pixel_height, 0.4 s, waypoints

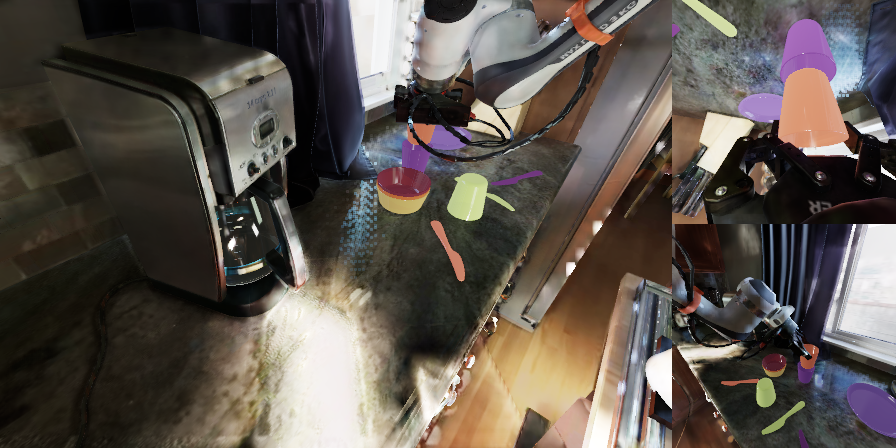R 213 267 787, 15 70 69, -98 1 21, 76. Camera 428, 1 61 79, 100 -1 0

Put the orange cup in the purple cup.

R420130122499499504460
